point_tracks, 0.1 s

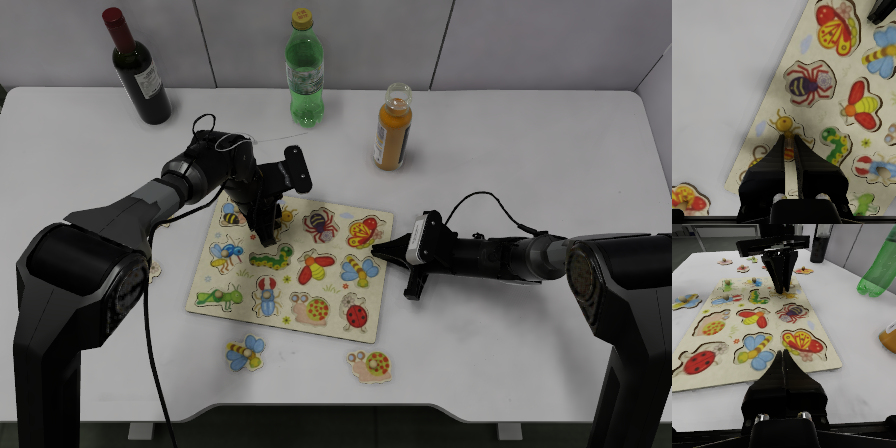R 72 44 901, -86 -3 52, 28 -86 42, 0. L -104 -8 919, 19 38 91, 27 87 -42, 11. Camera 847, 1 -43 -90
0: (452.7, 255.7, 0.839)
1: (379.3, 257.1, 0.896)
2: (382.4, 246.1, 0.905)
10: (248.5, 187.4, 0.811)
11: (274.9, 227.4, 0.913)
12: (270.6, 211.0, 0.926)

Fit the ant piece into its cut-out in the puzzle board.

0: (453.4, 257.8, 0.842)
1: (381.0, 260.1, 0.902)
2: (384.1, 249.2, 0.911)
10: (248.6, 187.3, 0.811)
11: (276.1, 231.4, 0.910)
12: (269.6, 206.5, 0.930)
